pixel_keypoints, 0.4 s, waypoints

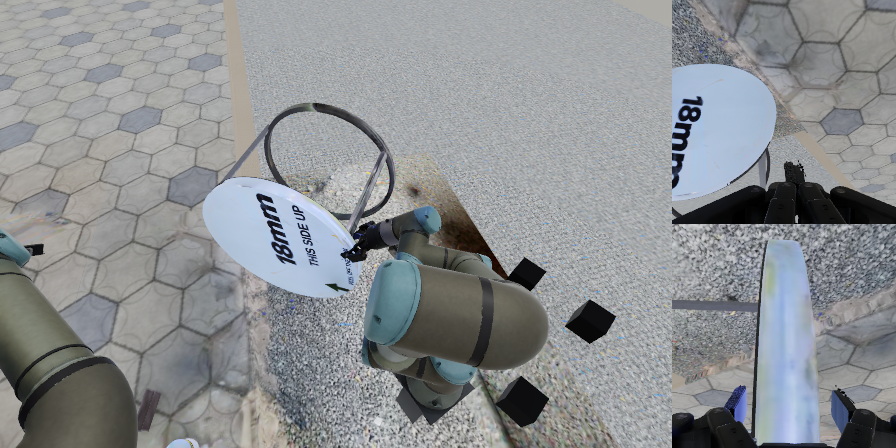R 35 73 1082, -67 28 69, -33 72 -61, 71. L -658 56 736, 21 -9 97, -96 -22 19, 1. Camera 1321, 0 -63 -77

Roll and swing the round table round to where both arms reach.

R534515496511516494502544500 L138553500199536499204539501
